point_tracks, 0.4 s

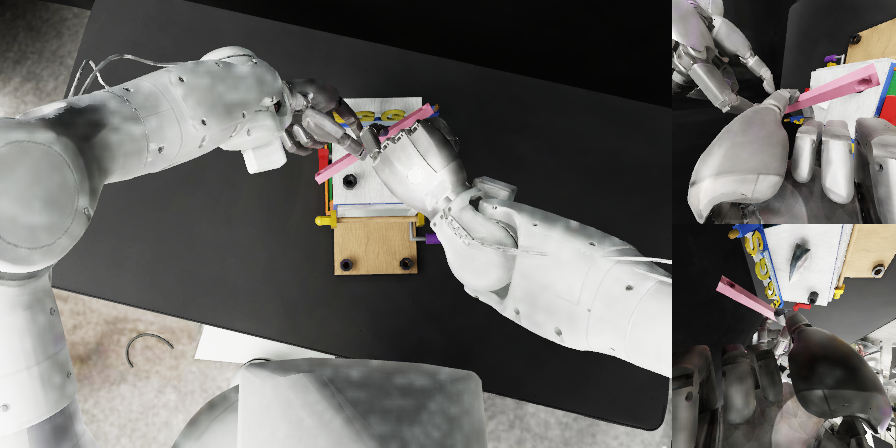R 77 -111 752, -6 -49 87, 53 72 44, 26, tips -45 -78 197, -43 -110 197, -24 -78 96, -5 -82 91, 16 -87 80. L 39 -105 792, 68 62 39, -5 -49 87, 14, tips -42 83 194, -42 105 193, -25 77 99, -5 79 94, 14 83 85. Camera 1012, 0 -15 -99
0: (406.9, 180.2, 0.648)
1: (383.9, 129.4, 0.742)
2: (400.3, 155.8, 0.763)
3: (-0.045, -0.078, 0.197)
4: (-0.043, -0.110, 0.197)
5: (-0.024, -0.078, 0.096)
6: (-0.005, -0.082, 0.091)
7: (0.016, -0.087, 0.080)
10: (304.4, 90.7, 0.746)
11: (362.0, 146.4, 0.807)
12: (364.2, 155.2, 0.778)
13: (-0.042, 0.083, 0.194)
14: (-0.042, 0.105, 0.193)
15: (-0.025, 0.077, 0.099)
16: (-0.005, 0.079, 0.094)
17: (0.014, 0.083, 0.085)

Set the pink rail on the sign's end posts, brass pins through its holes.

0: (427.5, 185.8, 0.631)
1: (401.2, 131.9, 0.724)
2: (418.1, 160.3, 0.745)
10: (304.4, 90.8, 0.746)
11: (362.4, 148.1, 0.801)
12: (363.7, 153.3, 0.784)
